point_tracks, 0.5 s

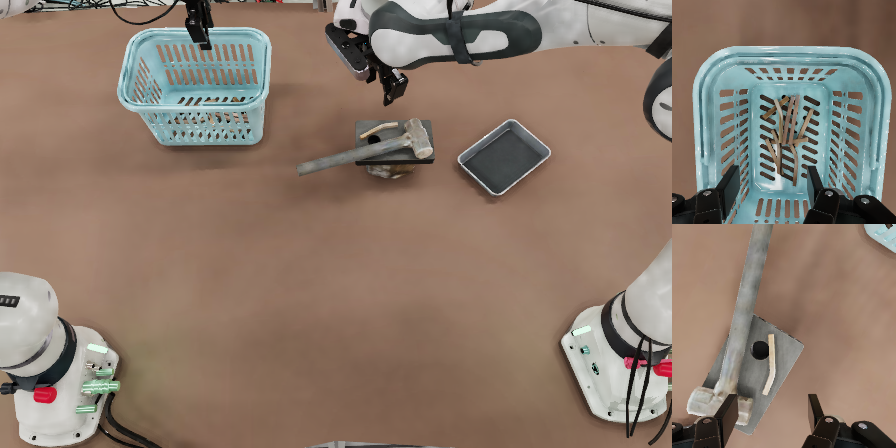R 89 -275 1082, 2 41 91, -51 -78 36, 61. L -268 -393 1101, 2 43 90, 3 90 -43, 61. Camera 1071, -1 -45 -89
0: (383.5, 47.2, 0.972)
1: (390.5, 103.0, 1.067)
2: (369.3, 75.7, 1.096)
10: (191.4, -13.6, 0.992)
11: (205.6, 49.4, 1.083)
12: (208.5, 20.4, 1.118)

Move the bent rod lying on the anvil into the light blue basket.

0: (385.2, 44.0, 0.966)
1: (392.1, 101.8, 1.058)
2: (370.2, 75.6, 1.089)
10: (191.6, -19.0, 0.989)
11: (207.6, 44.9, 1.078)
12: (211.2, 16.8, 1.114)
